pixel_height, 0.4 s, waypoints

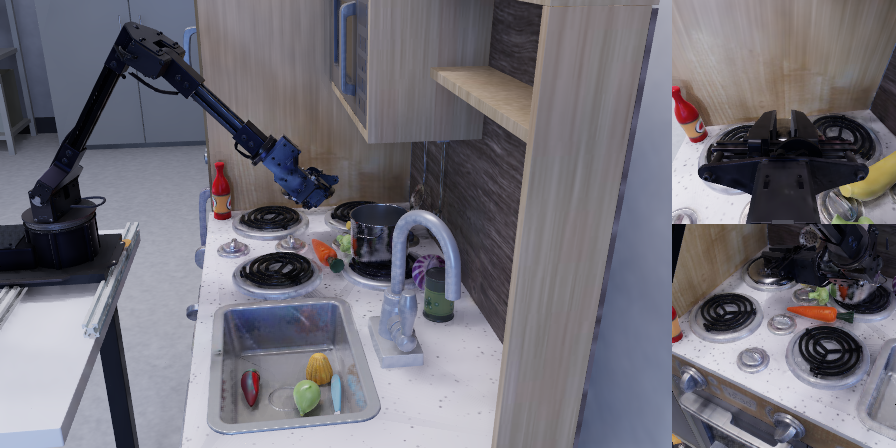R -47 341 1002, 0 22 97, 100 3 0, 16. Camera 457, 0 39 92, 100 0 0

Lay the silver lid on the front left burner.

R282179095501480499484
